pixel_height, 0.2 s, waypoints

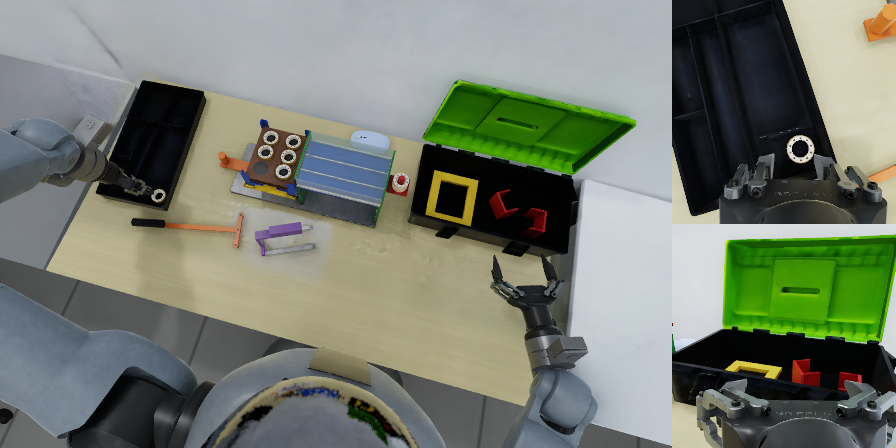R 403 831 198, -2 26 97, 100 0 2, 103. L -480 885 381, 10 98 15, 87 -1 -50, 44. Camera 948, 0 95 31, 100 0 0

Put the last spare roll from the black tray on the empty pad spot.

L143188063500500501499
